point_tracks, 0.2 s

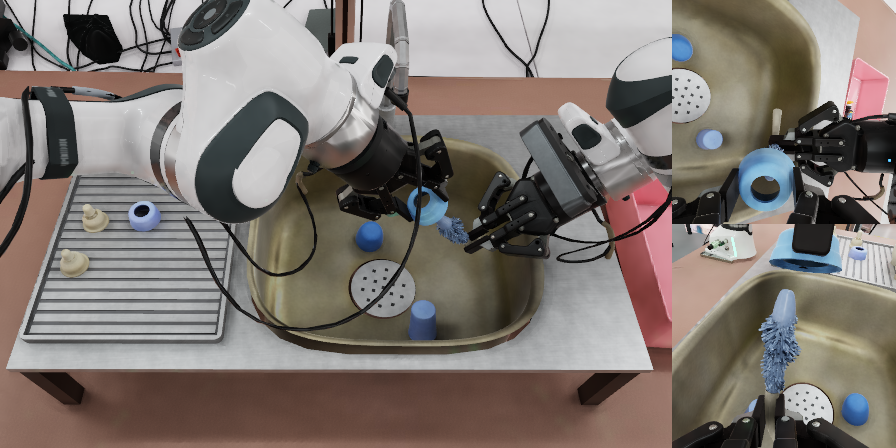R 187 25 765, -75 49 44, -30 -85 44, 12. L 107 -26 679, 57 37 73, 79 -46 -39, 47. Camera 873, 0 -56 -83
0: (552.6, 197.2, 0.712)
1: (477.1, 252.4, 0.757)
2: (467.5, 232.1, 0.772)
10: (372.2, 158.2, 0.591)
11: (448.0, 189.1, 0.666)
12: (400.8, 215.6, 0.692)

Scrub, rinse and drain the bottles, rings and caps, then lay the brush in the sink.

0: (550.1, 193.9, 0.720)
1: (473.3, 244.8, 0.767)
2: (467.4, 232.4, 0.776)
10: (374.8, 160.2, 0.589)
11: (436.4, 199.6, 0.671)
12: (416.7, 210.5, 0.682)
